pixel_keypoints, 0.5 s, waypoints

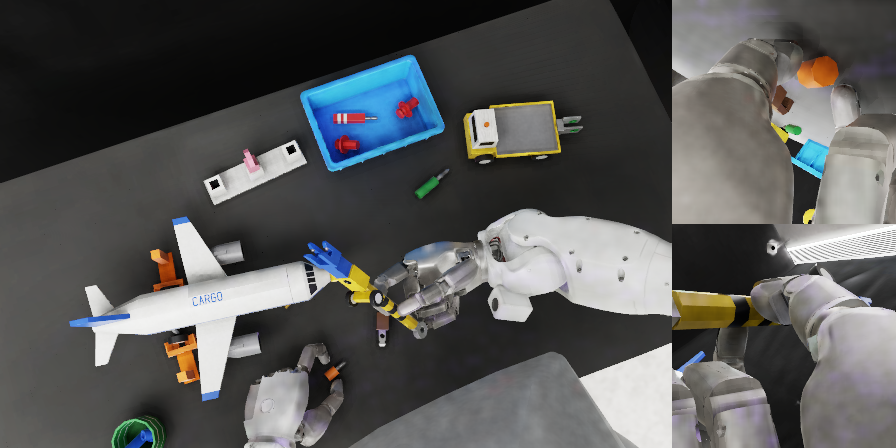R 73 108 804, -57 52 -64, 70 -10 -71, 11, tips -38 -89 191, -36 -107 192, -19 -80 96, 0 -82 92, 20 -87 81. L -9 224 964, 54 -11 83, -48 -86 20, 27, tips -43 83 195, -41 117 196, -17 78 100, 1 80 93, 21 83 84. Camera 998, 0 -20 -98

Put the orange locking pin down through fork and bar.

R602549500551628496564627505t500500500i500500500l500500500 L447762502492714499499732504t505509495i503493497m500500500
